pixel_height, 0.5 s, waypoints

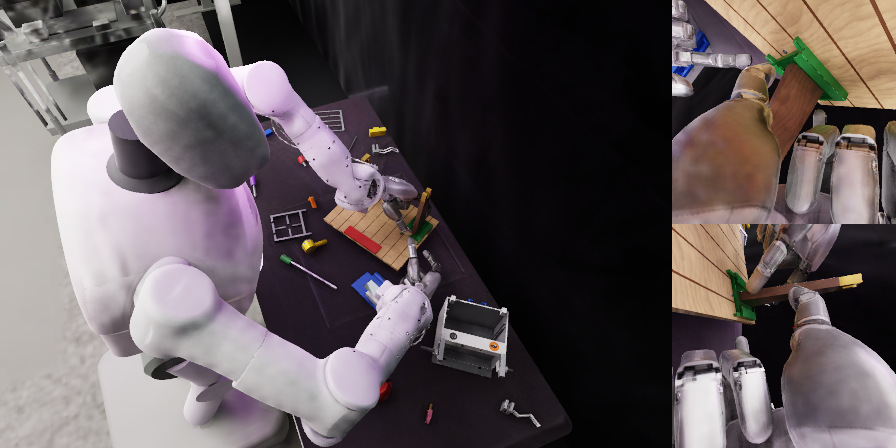R 193 986 589, -21 9 97, -57 -82 -4, 68, tips -61 -55 199, -58 -135 199, -27 -77 97, -7 -80 91, 11 -88 81. L 201 994 683, 39 86 -33, 64 1 77, 62, tips -56 60 196, -56 133 197, -27 77 97, -6 80 92, 12 87 83. Camera 1063, -1 83 56, 100 1 0

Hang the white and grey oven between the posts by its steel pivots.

R415251076500500500502t500500500i501501500 L407213084500499500504t500501500i500499500
